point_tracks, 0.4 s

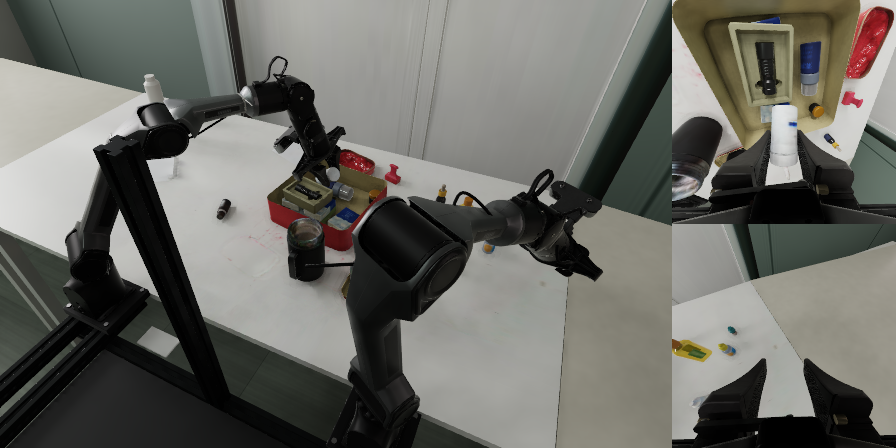R 394 52 735, 57 26 78, 58 55 -61, 49. L -15 -113 962, 30 64 70, 60 -70 38, 32. Camera 703, 0 -74 -67
0: (545.6, 237.7, 0.642)
1: (540.9, 242.3, 0.756)
2: (575.8, 265.1, 0.714)
10: (311.6, 134.3, 0.878)
11: (336.1, 168.2, 0.972)
12: (322.5, 182.8, 0.952)

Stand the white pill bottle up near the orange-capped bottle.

0: (545.7, 237.7, 0.642)
1: (540.8, 242.4, 0.756)
2: (575.7, 265.2, 0.714)
10: (349.9, 155.2, 0.857)
11: (383.7, 192.4, 0.915)
12: (379.8, 198.8, 0.906)
